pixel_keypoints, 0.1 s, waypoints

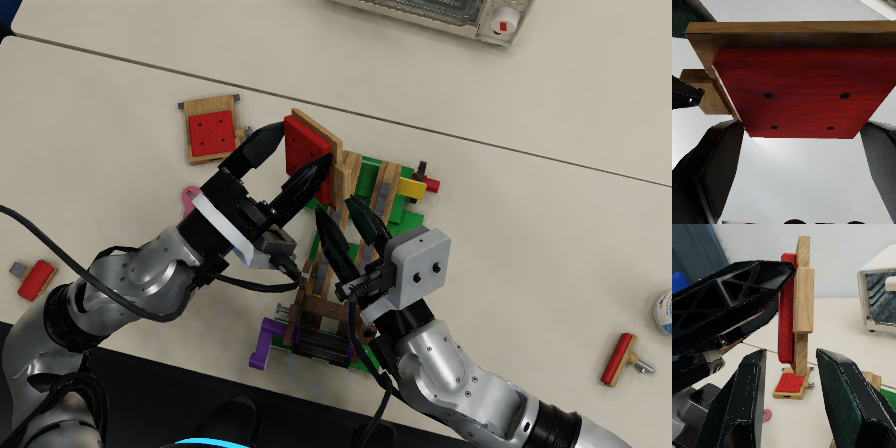R 1 -13 585, -50 -83 23, 81 -37 45, 27. L -32 -70 580, 71 -70 9, -58 -51 64, 66. Camera 808, 0 -26 -97

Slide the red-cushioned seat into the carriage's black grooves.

R576666498484510497529479501 L367522502451369478477401522
